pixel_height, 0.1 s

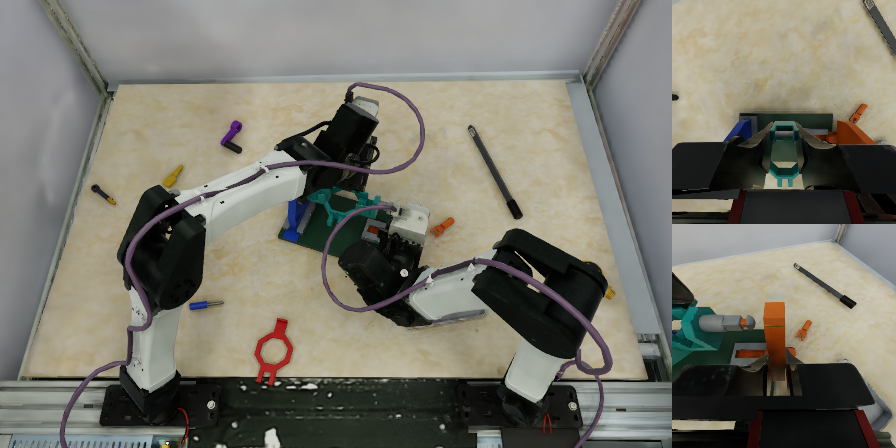R 103 888 467, 34 26 91, 94 -1 -35, 16. L -1 833 573, 24 72 65, 94 0 -34, 32. Camera 953, -3 87 49, 100 4 0

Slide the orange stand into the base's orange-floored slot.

R401233064500500500484 L352173120500500500468
